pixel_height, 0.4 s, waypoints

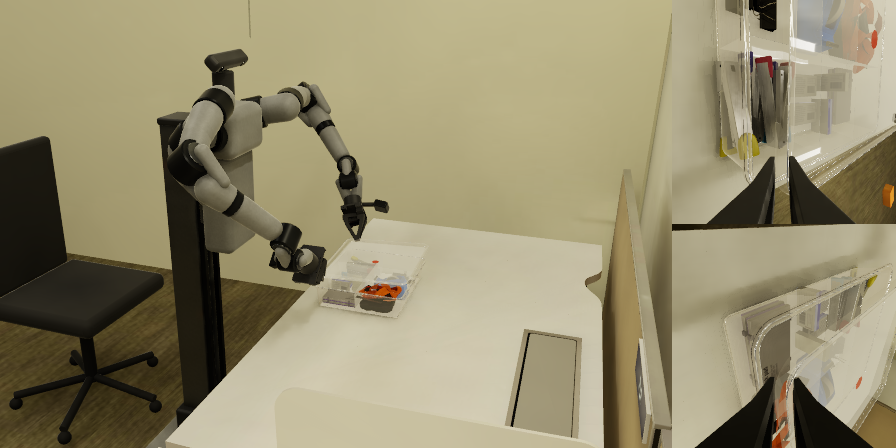R -41 751 1651, 33 69 65, 26 -73 64, 11. L 63 749 1936, 9 66 -75, -23 -72 -66, 8. Camera 850, 0 34 94, 100 0 0

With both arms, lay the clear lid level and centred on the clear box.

R319278092500499501489 L356239095501500502495
